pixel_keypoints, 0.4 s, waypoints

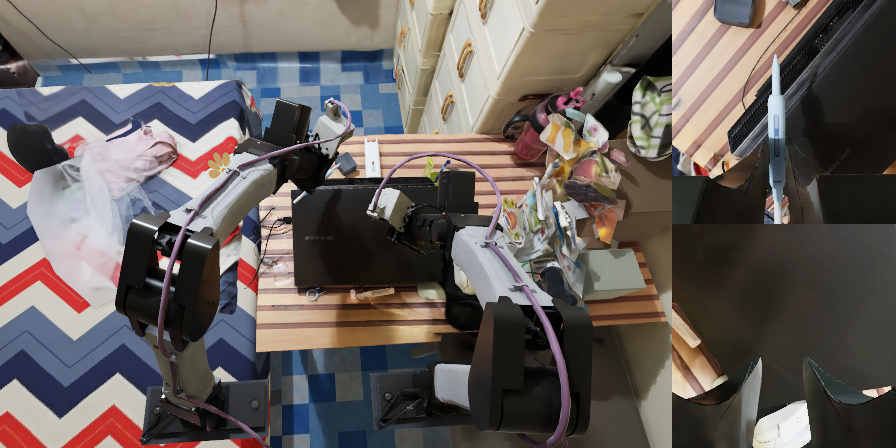R 151 21 822, -44 -4 90, 40 -90 16, 31. L -36 -97 833, 46 -9 88, 69 67 -29, 11. Camera 921, 0 -38 -93

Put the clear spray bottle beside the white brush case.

R600559499557568495559537491 L455387522481387529473381522
